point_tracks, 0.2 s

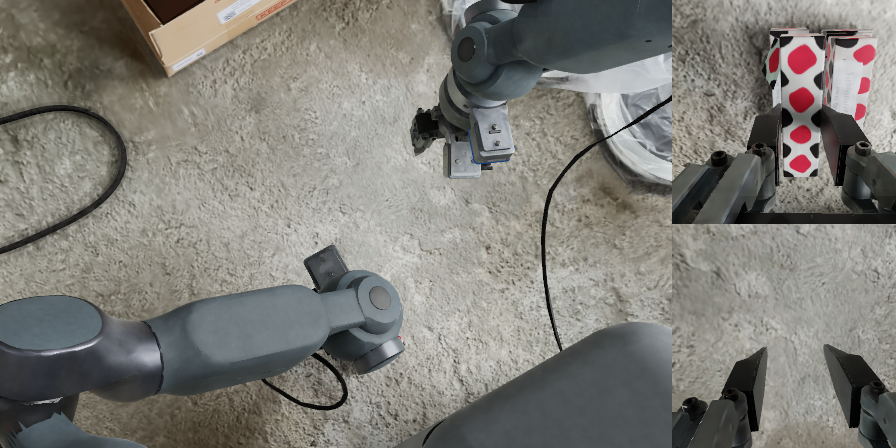R 128 -99 1401, -17 27 95, -98 9 -20, 39. L 27 150 1399, 2 18 98, 88 -48 7, 23. Camera 1476, 0 -17 -99
0: (456.4, 117.2, 1.288)
1: (452.7, 148.3, 1.407)
2: (410.5, 151.6, 1.396)
10: (356.5, 328.9, 1.281)
11: (370.3, 328.3, 1.401)
12: (342.1, 344.0, 1.398)

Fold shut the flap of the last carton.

0: (468.6, 108.9, 1.282)
1: (468.7, 137.5, 1.403)
2: (425.3, 141.6, 1.394)
10: (355.5, 328.7, 1.282)
11: (367.2, 329.1, 1.401)
12: (342.1, 342.9, 1.398)
